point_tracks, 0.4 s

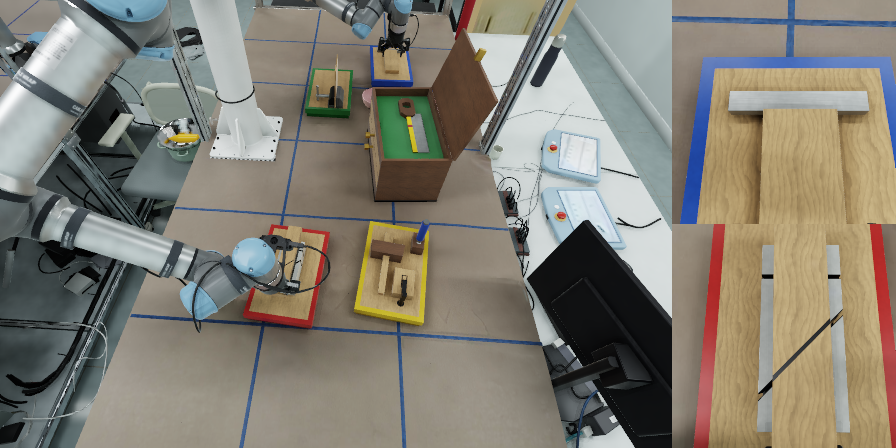R -159 183 959, 2 39 92, 99 13 -7, 43. L 276 -834 1710, 0 26 97, 100 4 -1, 84. Camera 1006, 1 -57 -82
0: (270.6, 279.3, 0.849)
1: (267.9, 288.2, 0.962)
2: (289.9, 291.5, 0.957)
10: (395.8, 36.6, 1.594)
11: (402.2, 55.9, 1.710)
12: (381.2, 55.2, 1.711)

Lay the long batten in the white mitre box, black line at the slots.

0: (271.2, 280.0, 0.854)
1: (275.6, 289.9, 0.965)
2: (283.3, 291.0, 0.964)
10: (395.8, 36.6, 1.594)
11: (402.2, 55.9, 1.710)
12: (381.3, 55.2, 1.711)
